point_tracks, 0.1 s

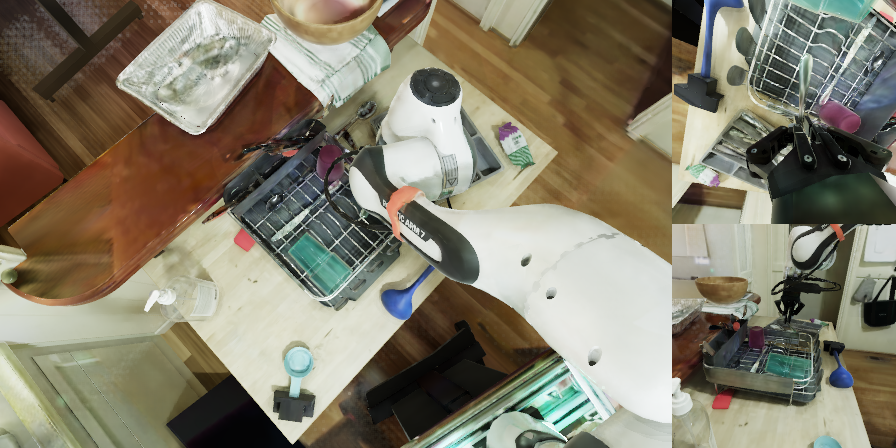R 97 -108 790, -10 22 97, -93 -37 -1, 11. Camera 915, 0 -26 -97
0: (392.0, 154.8, 0.673)
1: (384.7, 179.2, 0.790)
2: (372.3, 174.3, 0.789)

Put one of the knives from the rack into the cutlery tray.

0: (406.5, 133.4, 0.673)
1: (395.0, 158.7, 0.790)
2: (386.4, 157.1, 0.789)
